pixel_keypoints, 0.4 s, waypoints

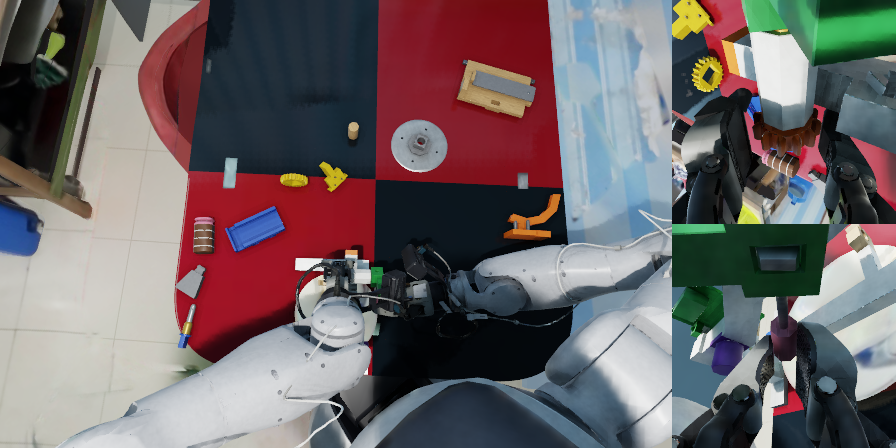R 80 166 871, -97 18 13, 2 -49 87, 14. L 1 101 840, 0 -29 96, -3 96 29, 42. Camera 994, 0 -22 -97

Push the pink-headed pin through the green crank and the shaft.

R599601495540620502540610488 L500620500500584493501570507
